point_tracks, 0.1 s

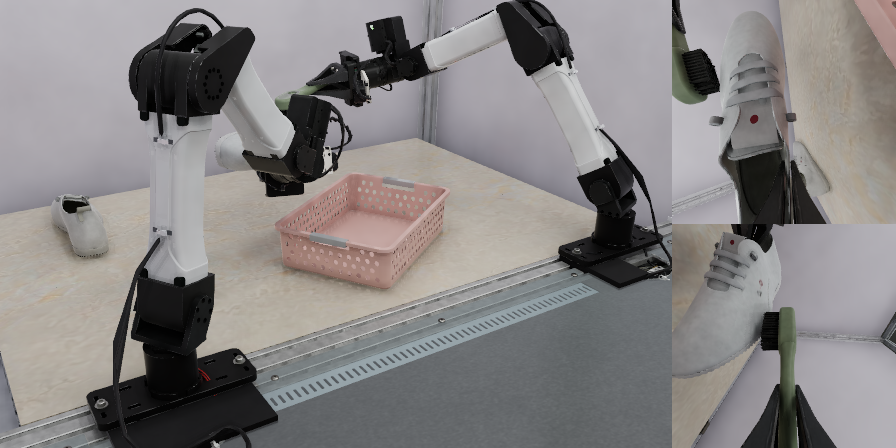R -44 -265 1368, -90 29 -34, -10 -87 -48, 15. L -120 -101 1229, -40 -6 92, 7 99 9, 6. Camera 555, 0 -92 -40
0: (367.7, 74.5, 1.408)
1: (314.4, 96.3, 1.376)
2: (312.3, 79.2, 1.359)
10: (290.6, 164.9, 1.119)
11: (267.8, 173.8, 1.230)
12: (266.7, 158.9, 1.228)

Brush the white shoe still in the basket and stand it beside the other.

0: (379.4, 86.7, 1.452)
1: (326.1, 102.0, 1.419)
2: (324.9, 92.2, 1.412)
10: (291.5, 162.9, 1.119)
11: (269.5, 169.6, 1.231)
12: (268.4, 158.1, 1.229)
